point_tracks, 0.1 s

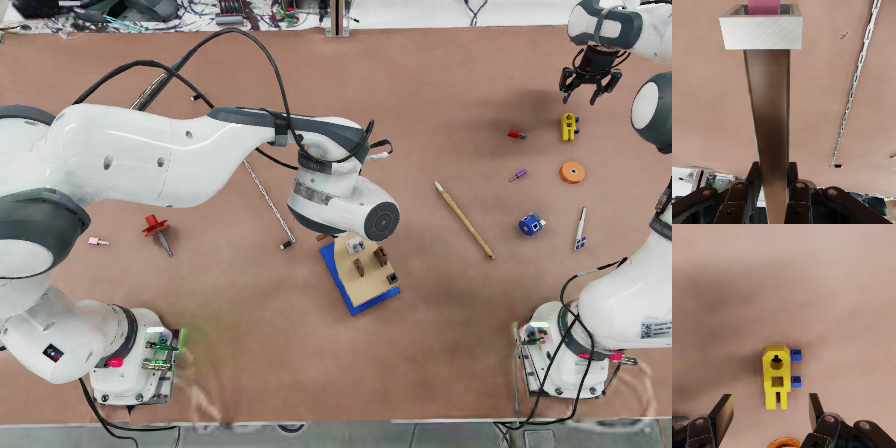R 690 -349 1130, 10 59 80, 98 10 -19, 63. L -37 -125 938, -30 -35 89, -90 42 -14, 22. Camera 1042, -1 -34 -94
0: (597.2, 62.6, 1.033)
1: (563.2, 100.7, 1.138)
2: (595.2, 101.8, 1.122)
10: (335.8, 183.9, 0.832)
11: (312.3, 174.5, 0.935)
12: (328.3, 167.3, 0.942)

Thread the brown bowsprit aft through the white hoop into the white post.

0: (597.3, 62.6, 1.033)
1: (563.3, 100.6, 1.138)
2: (595.2, 101.7, 1.122)
10: (337.1, 186.9, 0.832)
11: (317.5, 175.2, 0.936)
12: (325.1, 171.8, 0.939)
